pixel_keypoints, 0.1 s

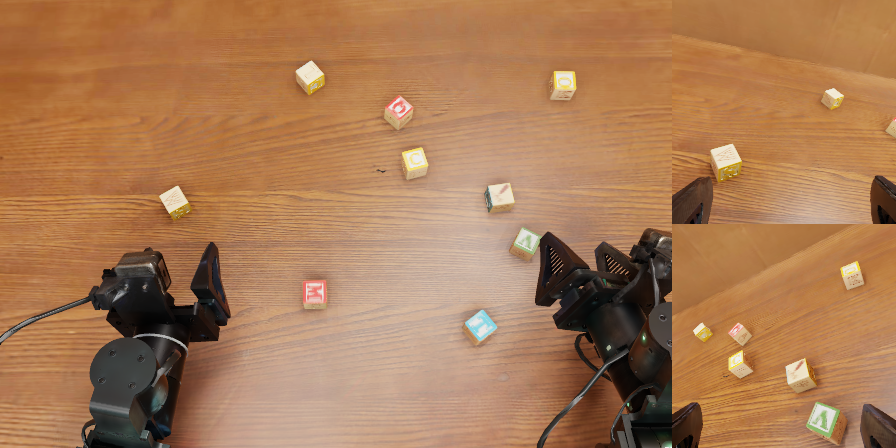R 265 27 788, -20 -74 64, 89 14 43, 73. L -173 36 789, 7 -83 55, 97 -7 -24, 72. Camera 907, -2 -35 -94

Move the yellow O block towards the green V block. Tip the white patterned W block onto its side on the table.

R792622493708488503770501496 L323676485365512491300549498
